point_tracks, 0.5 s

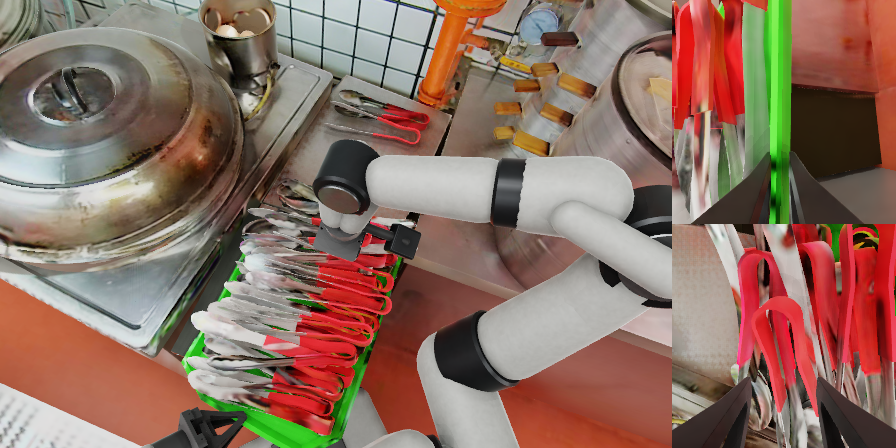R 18 9 689, 5 14 99, -33 94 -12, 41. L -162 327 692, 74 -16 66, -28 81 52, 10. Base. Camera 764, 7 -49 -87
0: (344.2, 218.4, 0.570)
1: (352.7, 212.4, 0.692)
2: (340.4, 247.1, 0.685)
10: (166.5, 458.5, 0.613)
11: (237.4, 425.0, 0.700)
12: (240.3, 414.8, 0.684)
base: (0.000, 0.000, 0.000)

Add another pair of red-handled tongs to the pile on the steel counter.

0: (346.4, 259.9, 0.548)
1: (355.5, 245.9, 0.670)
2: (345.4, 283.5, 0.663)
10: (166.5, 458.5, 0.613)
11: (237.9, 423.4, 0.697)
12: (239.8, 416.6, 0.687)
